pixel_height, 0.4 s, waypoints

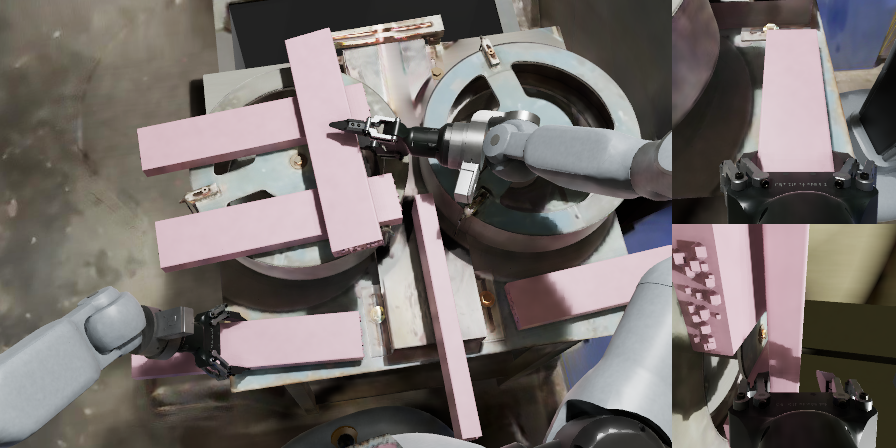R 6 1062 515, -95 21 21, -22 -98 -2, 55. L -157 1245 187, 59 81 3, 8 -3 -100, 83. Camera 1255, 0 95 32, 100 0 0

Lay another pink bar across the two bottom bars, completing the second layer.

R341135187499500498525 L248345010500500500459
